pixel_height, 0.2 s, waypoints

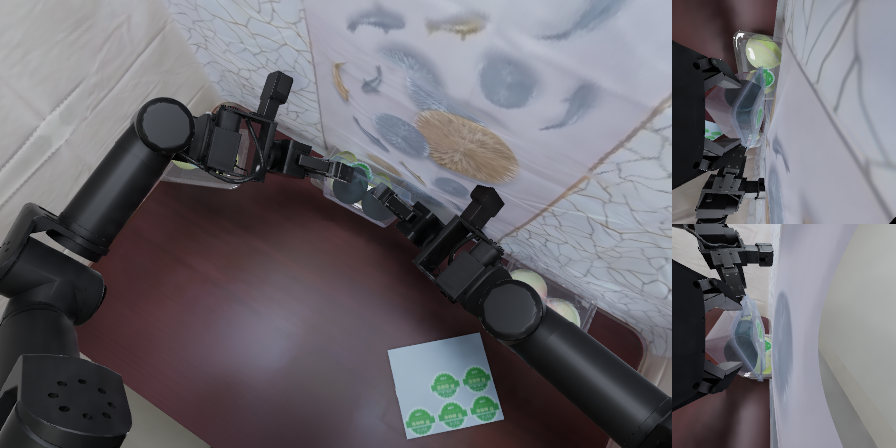R 94 798 326, -46 53 71, 59 78 -21, 80. L 4 792 374, 84 54 -2, 49 -78 -40, 79. Camera 980, 0 94 34, 100 0 0

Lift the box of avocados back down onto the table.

R384200191501497504497 L342177193499502498498
